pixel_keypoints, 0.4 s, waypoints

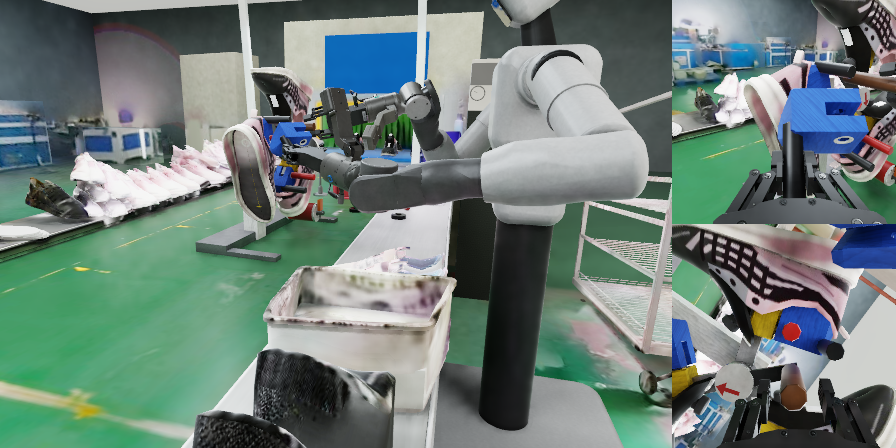R -62 -239 1079, -97 22 6, -19 -65 -73, 41. L -92 -153 902, -61 -35 72, 79 -15 60, 17. Camera 328, 1 -97 -25

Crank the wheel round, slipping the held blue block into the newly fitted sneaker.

R522338501475360488473350516 L490410500460388494452389506
